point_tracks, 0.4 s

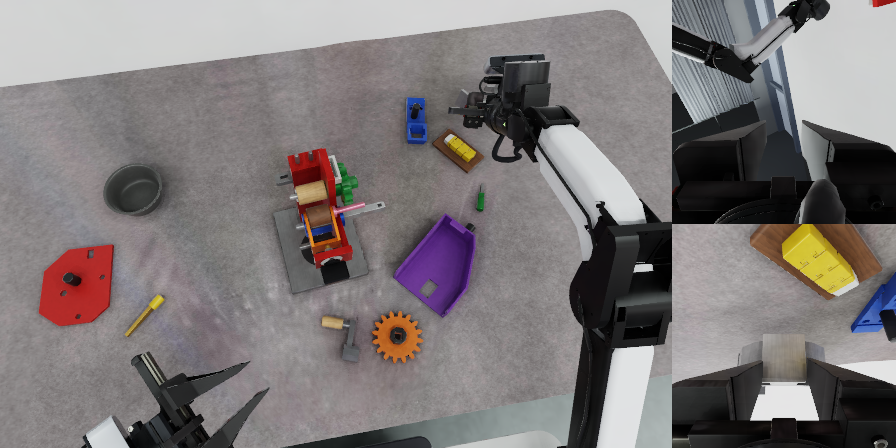R 276 -217 824, -3 -37 93, -100 -6 -5, 36. L -88 160 444, 81 -59 8, -59 -80 13, 28. Camera 748, 0 -39 -92
0: (507.6, 117.4, 0.712)
1: (497.3, 109.4, 0.825)
2: (468.1, 107.4, 0.822)
10: (149.4, 456.9, 0.434)
11: (235.8, 362.1, 0.447)
12: (262.8, 402.5, 0.441)

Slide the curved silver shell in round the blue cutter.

0: (503.0, 115.2, 0.664)
1: (474.1, 106.6, 0.776)
2: (463.8, 104.6, 0.772)
10: (149.6, 456.7, 0.434)
11: (235.8, 361.9, 0.447)
12: (263.1, 402.6, 0.441)
